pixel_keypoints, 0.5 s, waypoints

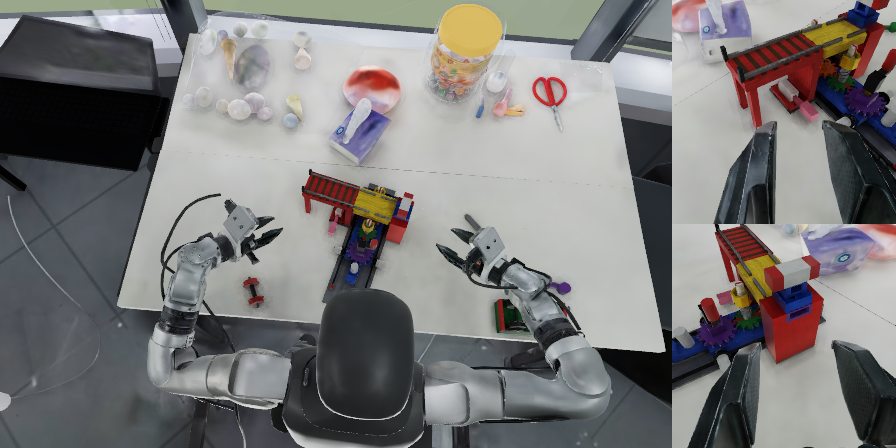R 223 31 896, -65 -48 59, 72 -63 28, 41. L -124 3 902, 73 -36 58, 61 74 -30, 25. Camera 993, 2 -39 -92

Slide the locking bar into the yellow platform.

R677528498635463509660453493 L386538500
